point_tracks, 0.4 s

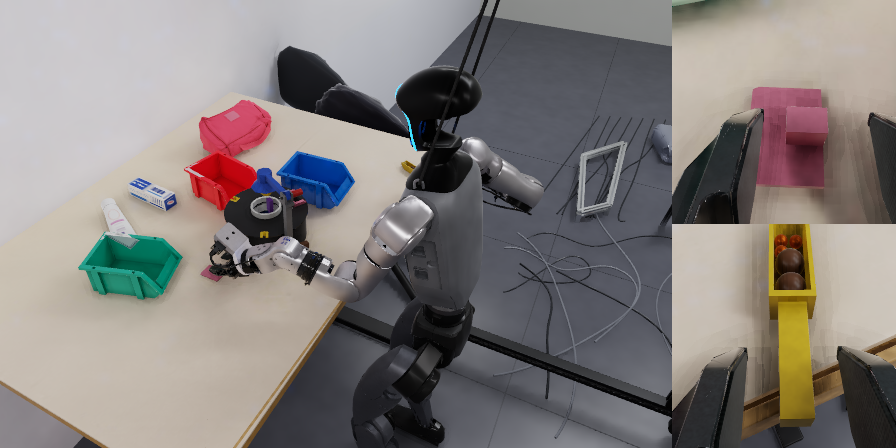R 252 -133 1518, -55 -5 84, 78 -39 49, 35. L -263 88 1231, -77 11 63, 47 -57 67, 41. Camera 881, 0 -77 -64
0: (458.7, 174.9, 1.418)
1: (420.0, 179.5, 1.505)
2: (433.9, 172.6, 1.532)
10: (254.7, 259.6, 1.155)
11: (227.0, 255.1, 1.252)
12: (210.1, 272.0, 1.210)

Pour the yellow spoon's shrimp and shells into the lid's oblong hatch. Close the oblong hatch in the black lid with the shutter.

0: (457.1, 176.0, 1.425)
1: (418.8, 180.3, 1.513)
2: (432.4, 173.5, 1.539)
10: (252.7, 262.1, 1.163)
11: (225.0, 257.5, 1.259)
12: (208.2, 274.5, 1.217)
